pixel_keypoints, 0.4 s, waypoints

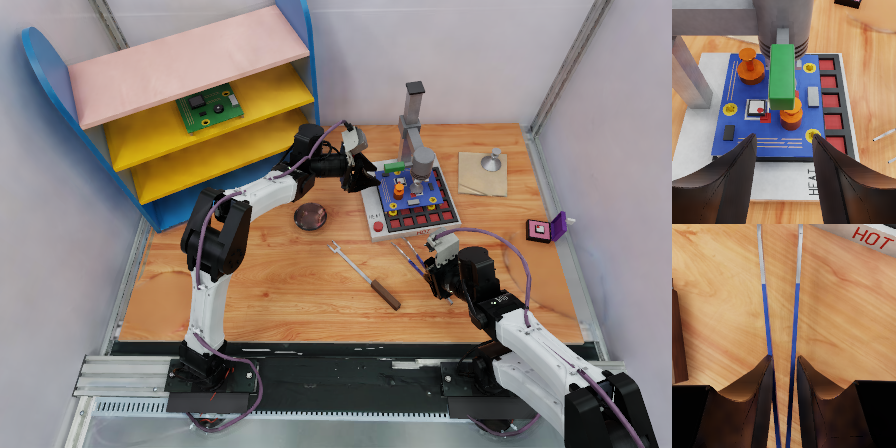R 224 121 978, -41 -28 86, 85 -47 25, 19. L 95 -124 1007, 97 -5 23, 17 83 -53, 42. Camera 966, -4 -52 -85

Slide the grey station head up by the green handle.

R626607500587580501598570499 L492418487543431484537402484
